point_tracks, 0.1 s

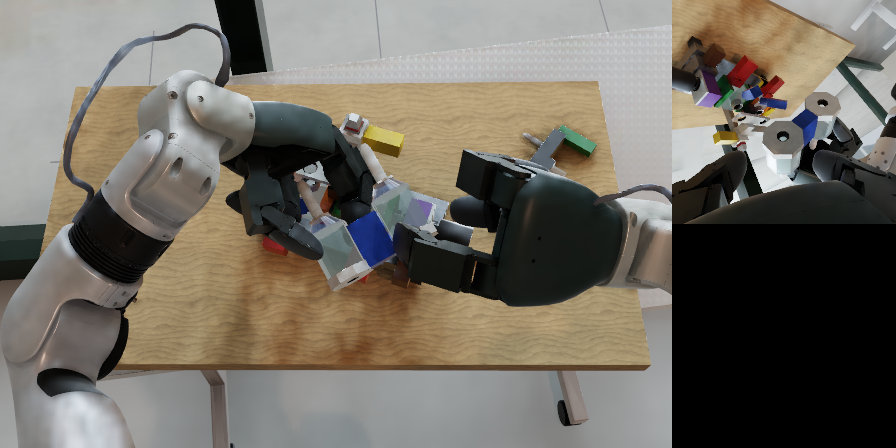R 69 3 545, -64 -6 76, -75 26 -61, 52, tips -29 45 125, -27 105 123, -53 37 50. L -1 13 570, 47 86 -19, 73 -25 63, 31, tips 19 61 120, 21 100 117, 49 35 46. Camera 803, -3 -46 -89
0: (578.4, 241.6, 0.453)
1: (463.0, 215.8, 0.567)
2: (396.4, 242.0, 0.523)
3: (-0.029, 0.045, 0.125)
4: (-0.027, 0.105, 0.123)
5: (-0.053, 0.037, 0.050)
10: (264.3, 109.9, 0.594)
11: (358.9, 233.0, 0.587)
12: (310.1, 250.9, 0.554)
13: (0.019, 0.061, 0.120)
14: (0.021, 0.100, 0.117)
15: (0.049, 0.035, 0.046)

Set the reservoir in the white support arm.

0: (571.6, 240.8, 0.456)
1: (460.6, 214.8, 0.571)
2: (388.3, 241.8, 0.523)
3: (-0.029, 0.046, 0.125)
4: (-0.027, 0.104, 0.123)
10: (264.1, 109.6, 0.593)
11: (344.5, 238.1, 0.577)
12: (325.2, 245.1, 0.564)
14: (0.022, 0.101, 0.117)
